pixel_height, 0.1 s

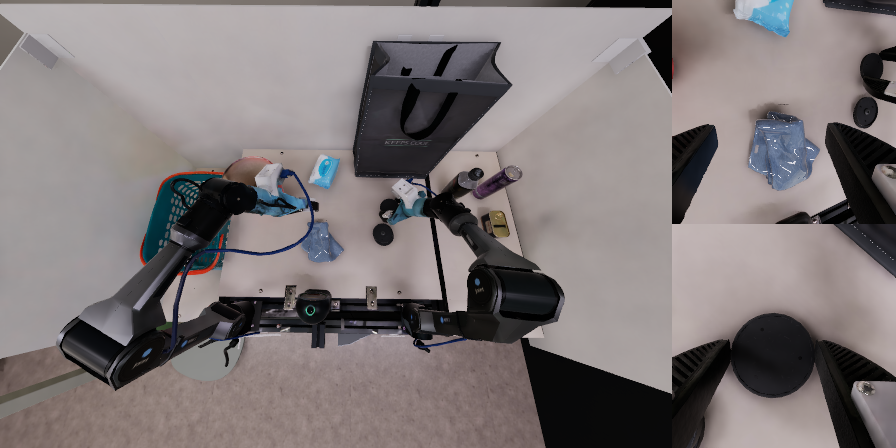R 210 675 266, -33 87 35, 75 2 66, 73. L -114 533 207, 37 89 25, 93 -35 -14, 93. Camera 690, 0 96 28, 100 0 0

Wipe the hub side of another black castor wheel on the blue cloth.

R391207015500500500481 L304216125488496501501
